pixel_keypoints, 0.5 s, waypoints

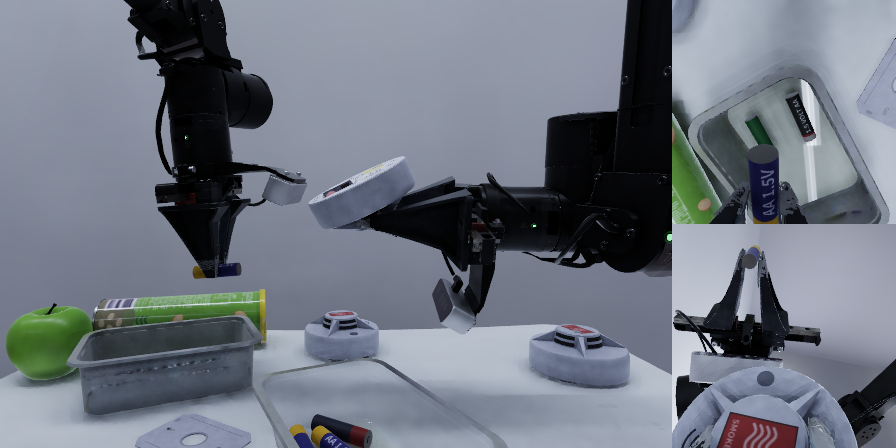R 39 -8 390, -99 -2 12, -12 24 -96, 44. L -128 40 444, 8 99 10, -14 11 -98, 13. Camera 183, -2 -100 -4

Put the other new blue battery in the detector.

R678490500543484449543490557 L357244386395436460413426410
